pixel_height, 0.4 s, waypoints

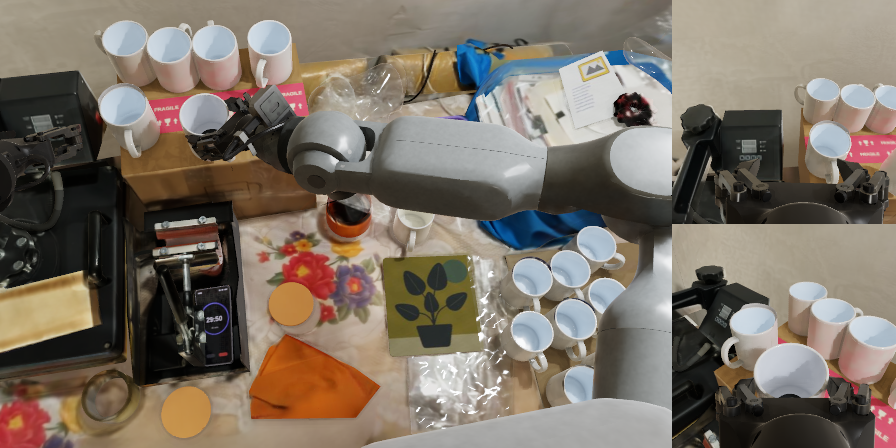R -210 726 521, -67 53 52, 60 -3 80, 78. L -397 624 432, -9 64 76, 99 0 12, 89. Camera 1087, 0 91 42, 100 0 0

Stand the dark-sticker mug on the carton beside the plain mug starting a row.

R188106353500494499482 L046131463500500500501
